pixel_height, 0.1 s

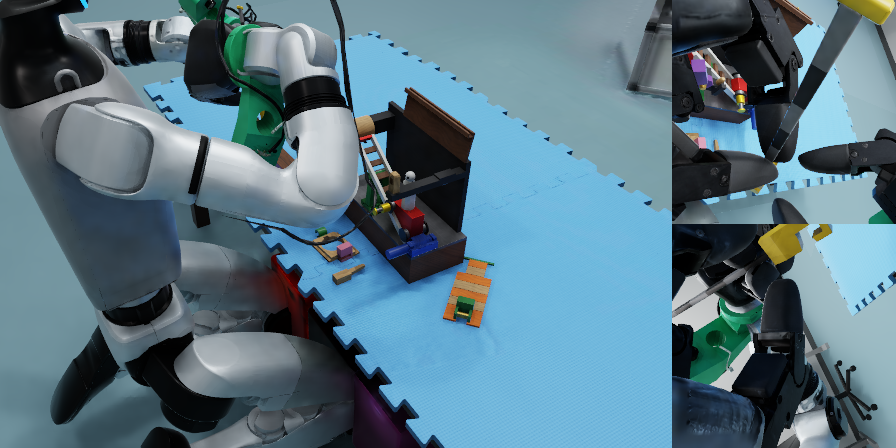R -111 396 768, 32 60 73, -94 29 18, 25, tips 6 69 125, 3 103 118, -42 46 51. L -108 398 795, -9 28 -96, -94 29 17, 2, tips -3 -86 123, -3 -95 120, -46 -48 60. Camera 655, 0 62 79, 100 0 0

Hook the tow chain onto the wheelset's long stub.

R254099251500501500507t500501500i500499500m500500500 L254088257500500500498t500500500i500500500
